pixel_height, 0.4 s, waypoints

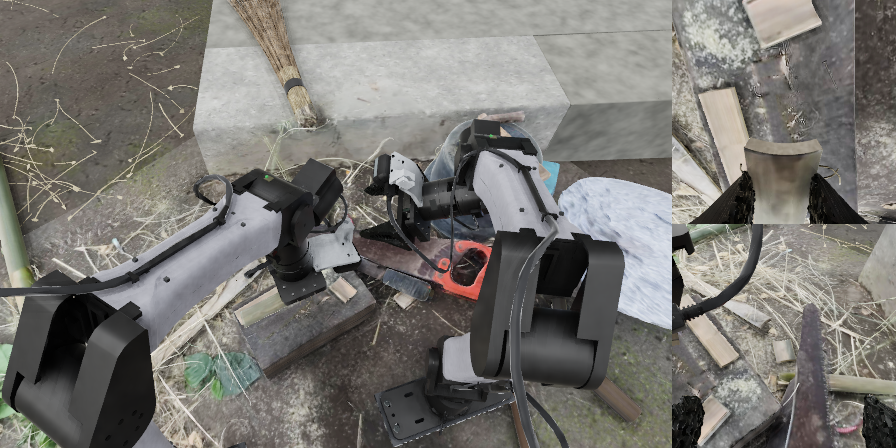R 54 565 406, -85 50 16, 13 -10 99, 77. L -57 636 309, 5 100 7, 39 4 -92, 28. Camera 795, 0 83 56, 100 0 0

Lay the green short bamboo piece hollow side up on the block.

R349222212517487515501 L292267201527514458494
